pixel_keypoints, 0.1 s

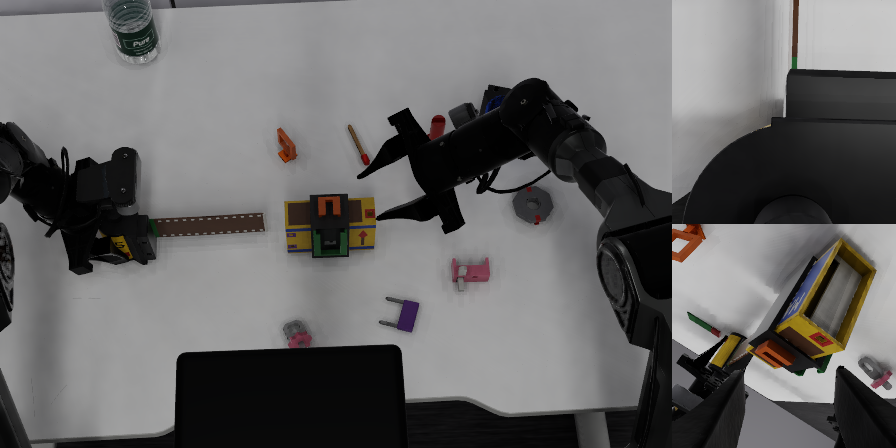R 51 -37 1165, -71 31 63, 45 89 7, 47. L -269 17 1249, 39 39 83, 6 89 -45, 49. Camera 1144, 0 -45 -89

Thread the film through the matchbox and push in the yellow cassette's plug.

R631405513540419517560504505 L225461500284551502286489498
